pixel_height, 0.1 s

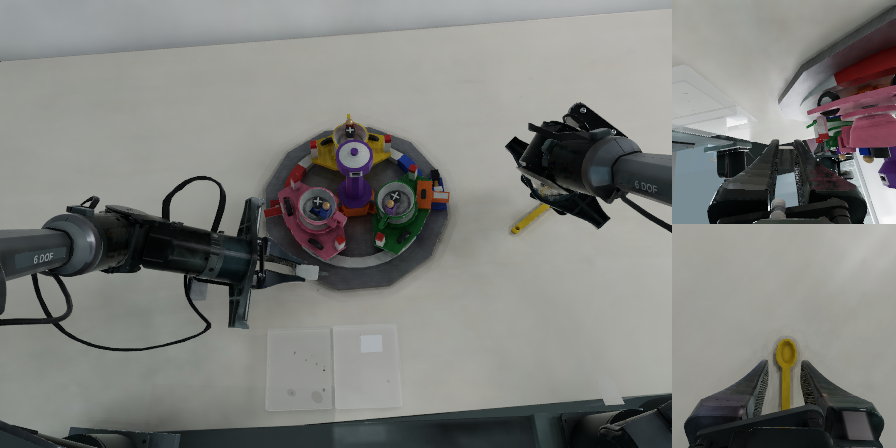R 303 643 359, 39 87 30, 61 0 -79, 32. L -81 613 225, 78 62 5, 9 -18 98, 16. Camera 695, -4 90 43, 100 4 0

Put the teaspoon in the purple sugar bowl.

R558192040500501500499 L294271082500500500484
